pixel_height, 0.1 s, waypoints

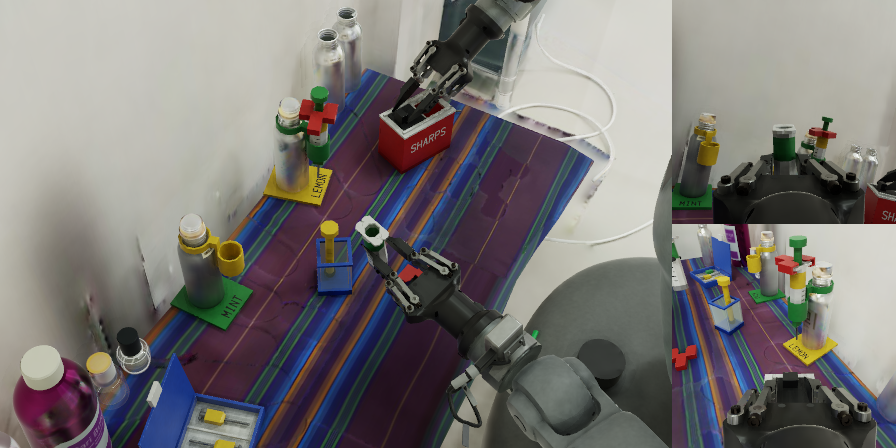R 107 964 996, -66 57 -49, -60 -1 80, 31. L 50 902 689, -68 -3 73, 72 -23 66, 25. Camera 1068, 0 78 62, 100 0 0

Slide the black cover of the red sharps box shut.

R402115099499500500469 L375244166500500500475
